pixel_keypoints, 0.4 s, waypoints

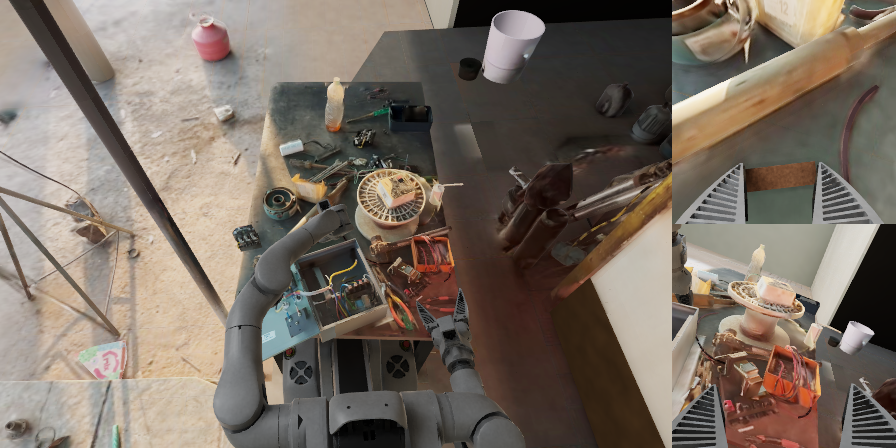R 308 223 1220, -2 -57 82, 93 -32 -20, 119. L -41 41 1539, -15 16 98, 93 -32 19, 66. Camera 1323, -2 -56 -83

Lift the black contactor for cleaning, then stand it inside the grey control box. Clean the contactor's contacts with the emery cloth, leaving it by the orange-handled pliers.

R617645506579616495618589518 L493509499501509500477522499
